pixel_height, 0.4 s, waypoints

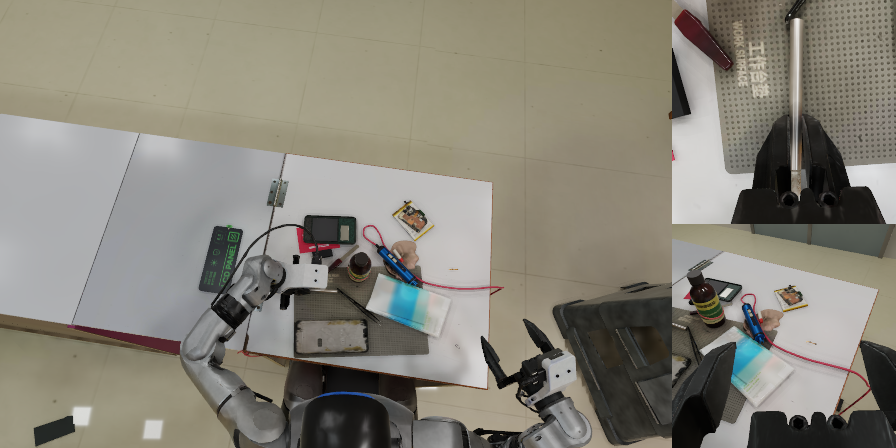R 319 807 97, -35 27 90, 94 4 35, 84. L -47 1003 219, 50 86 -2, -1 -1 -100, 8. Camera 1017, 2 94 35, 100 -2 0

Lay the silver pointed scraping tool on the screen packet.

R506333211 L307289019500500501492
